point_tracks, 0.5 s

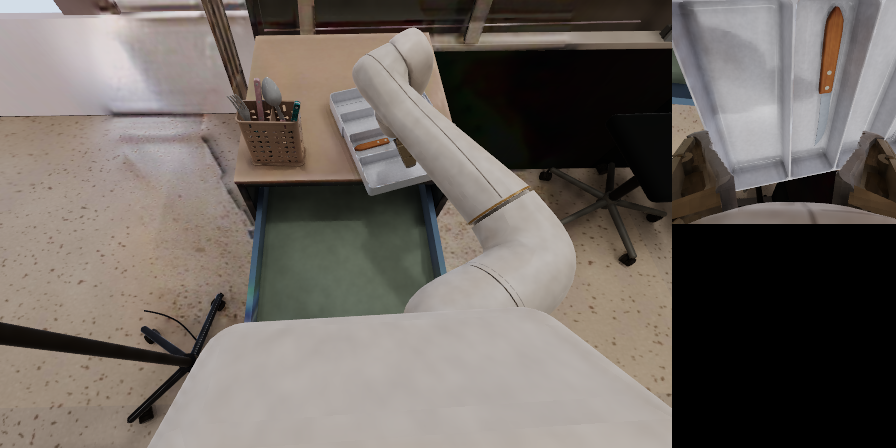R 153 -203 756, 21 16 96, -29 -93 22, 121. Camera 1454, 0 -46 -89
0: (398.5, 115.5, 0.640)
1: (409.2, 166.2, 0.740)
2: (389.9, 115.2, 0.771)

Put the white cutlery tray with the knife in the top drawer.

0: (399.4, 112.4, 0.646)
1: (410.0, 163.2, 0.747)
2: (390.7, 112.3, 0.778)
